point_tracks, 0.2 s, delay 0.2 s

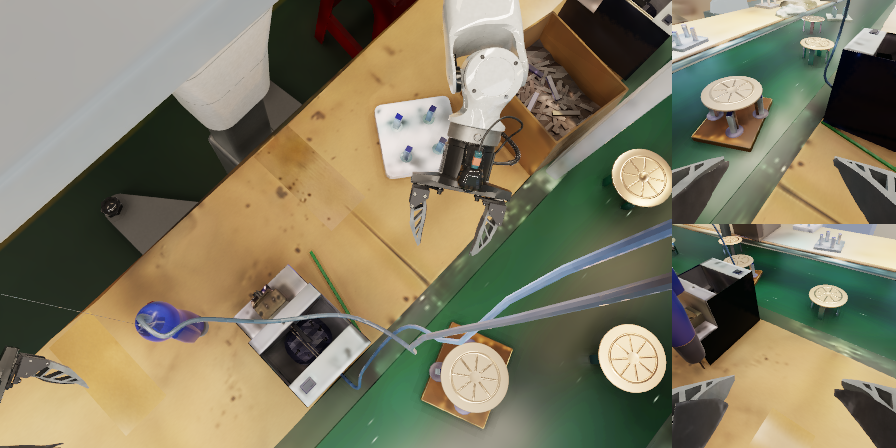R -353 250 712, 78 31 54, -23 95 -21, 79. L 172 28 851, -18 94 29, -98 -20 4, 79. Camera 968, 0 -24 -97
0: (-40.8, 403.9, 0.647)
1: (77.9, 377.4, 0.722)
2: (52.9, 455.0, 0.701)
10: (465.7, 167.5, 0.816)
11: (415.3, 235.6, 0.854)
12: (477.8, 248.5, 0.849)

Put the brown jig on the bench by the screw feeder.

10: (480.0, 193.4, 0.831)
11: (437.1, 259.1, 0.877)
12: (486.2, 267.8, 0.874)
